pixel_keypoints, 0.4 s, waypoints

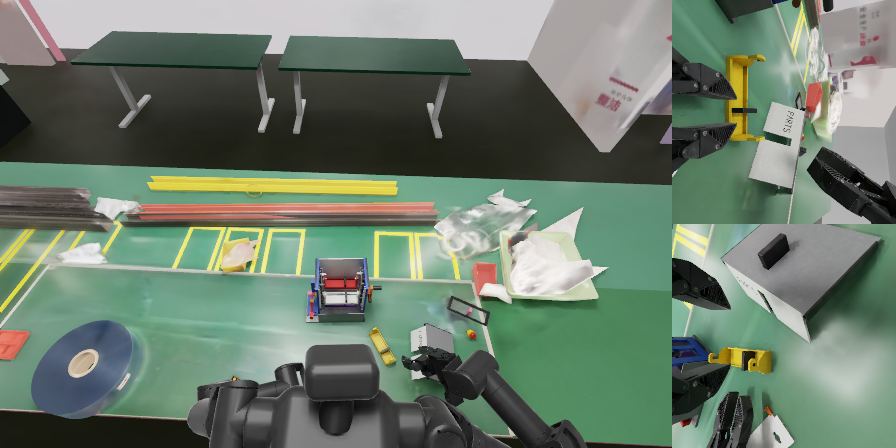R 275 481 1148, -22 20 95, -89 35 -28, 66. L 132 523 1232, 87 -15 47, 43 69 -58, 31. Camera 1324, 1 -64 -77

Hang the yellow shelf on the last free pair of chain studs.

R591707500585687501564705499 L520706526550701522541680527
